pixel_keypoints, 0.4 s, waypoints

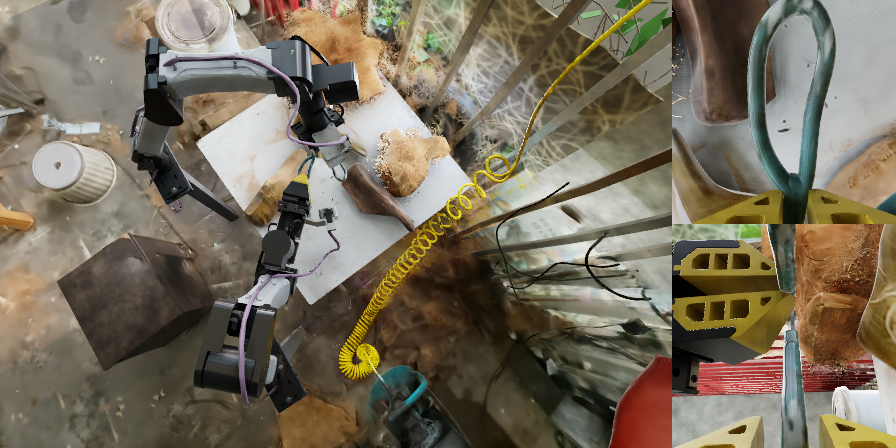R -76 -98 778, 24 -95 20, 0 21 98, 22. L -23 -170 785, 20 49 85, -85 52 -10, 9. Camera 912, 0 -19 -98

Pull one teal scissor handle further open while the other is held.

R454510502467434511468440494 L477332500487394500494388499
